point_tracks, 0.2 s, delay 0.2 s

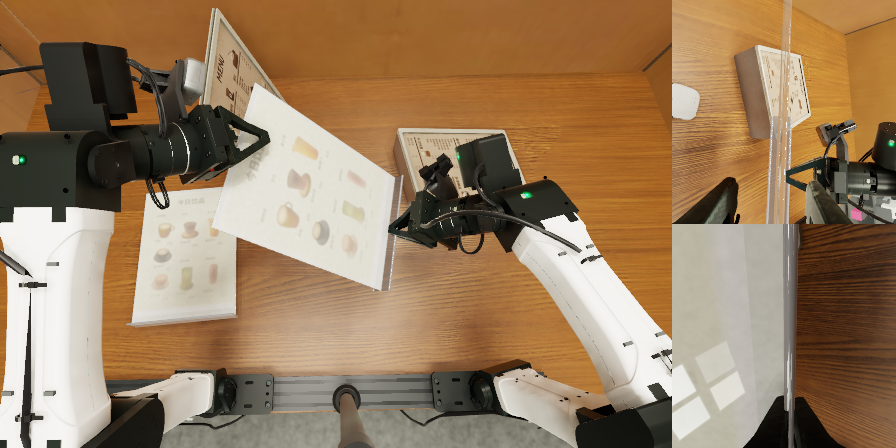R 103 9 631, -67 15 72, 72 35 60, 4. L -109 -108 486, 69 -23 69, 67 -17 -72, 34. Camera 793, 0 -34 -94
0: (460.2, 217.3, 0.545)
1: (391.6, 226.7, 0.624)
2: (400.2, 231.4, 0.638)
10: (161.7, 150.8, 0.404)
11: (264.6, 135.0, 0.467)
12: (243.7, 148.6, 0.506)

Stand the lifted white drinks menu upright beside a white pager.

0: (460.1, 217.3, 0.545)
1: (392.2, 227.1, 0.625)
2: (399.5, 231.1, 0.637)
10: (162.0, 150.6, 0.404)
11: (263.7, 135.4, 0.469)
12: (244.7, 147.7, 0.504)
